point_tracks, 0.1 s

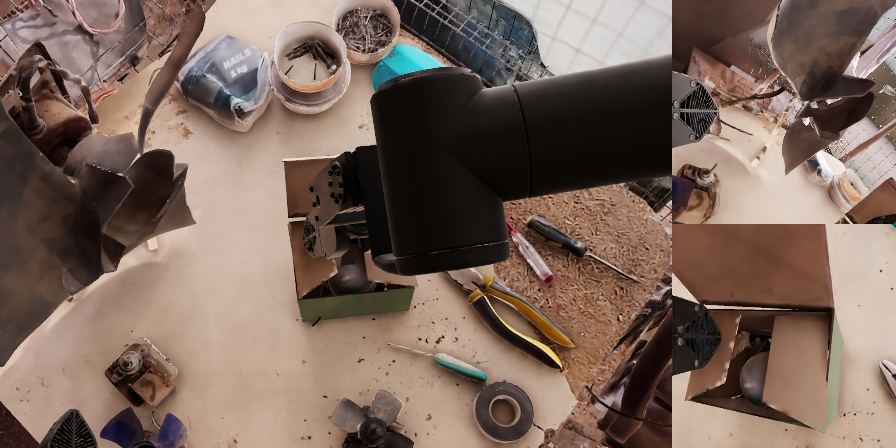R -21 23 755, -27 21 94, 17 97 -16, 0. L -256 194 638, -20 -78 59, 72 28 63, 0. Camera 831, 0 -36 -93
0: (348.5, 221.9, 0.642)
1: (316.0, 235.5, 0.756)
2: (319.0, 252.7, 0.753)
10: (64.1, 561.4, 0.568)
11: (78.5, 426.9, 0.644)
12: (58.2, 425.0, 0.632)

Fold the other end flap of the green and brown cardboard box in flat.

0: (351.5, 224.3, 0.646)
1: (318.6, 237.5, 0.760)
2: (321.6, 254.7, 0.757)
10: (64.2, 561.1, 0.568)
11: (78.6, 426.7, 0.644)
12: (58.3, 424.7, 0.631)
